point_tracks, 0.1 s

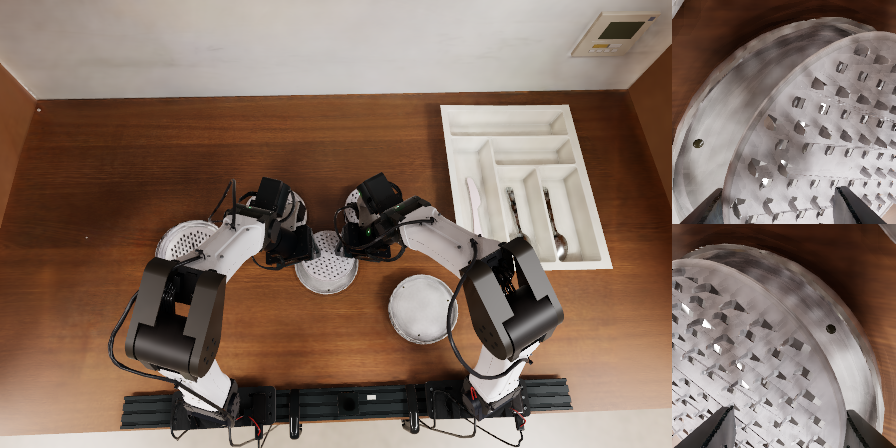R 25 63 923, -50 35 79, 87 17 47, 42. L -60 69 919, 47 31 82, 88 -24 -41, 41. Camera 931, 2 -36 -93
0: (378.7, 234.7, 0.828)
1: (335.1, 250.7, 0.908)
2: (359.0, 254.4, 0.938)
10: (276.8, 239.8, 0.820)
11: (321.0, 252.3, 0.906)
12: (297.1, 258.1, 0.932)

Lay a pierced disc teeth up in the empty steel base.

0: (376.5, 236.8, 0.829)
1: (332.3, 252.4, 0.908)
2: (355.7, 256.0, 0.938)
10: (273.7, 243.1, 0.819)
11: (319.2, 254.5, 0.904)
12: (295.8, 260.1, 0.930)
